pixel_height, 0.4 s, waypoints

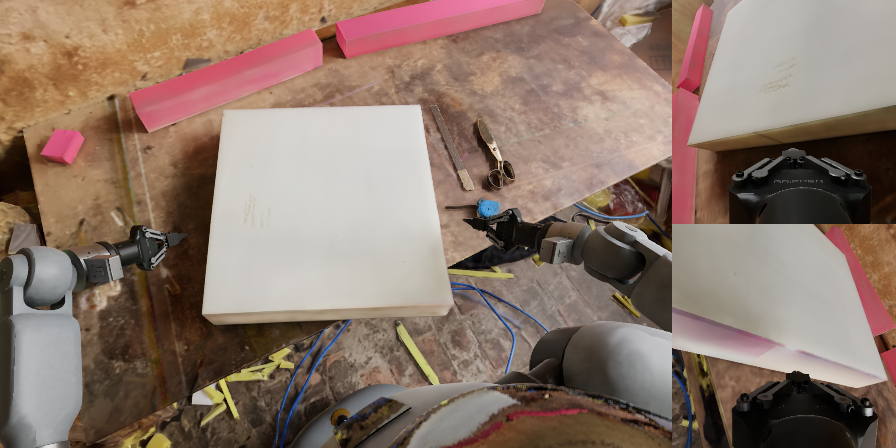R 290 828 425, -62 58 53, 5 -64 77, 0. L -332 827 388, 47 66 58, 11 61 -78, 0. Camera 946, 0 89 45, 100 0 0

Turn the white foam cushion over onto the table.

R450226050501499500500 L201235051500503501500
